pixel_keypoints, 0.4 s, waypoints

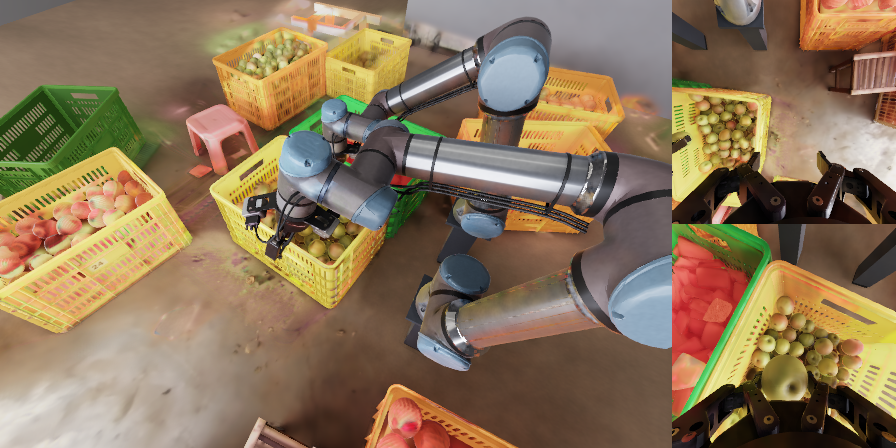R 1 -161 1140, 1 55 83, -19 82 -54, 70. L -113 41 720, -23 48 84, -48 70 -53, 87. Camera 1191, 0 -60 -80

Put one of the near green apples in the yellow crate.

R514377485513411475511424491 L458487500438554497466501503
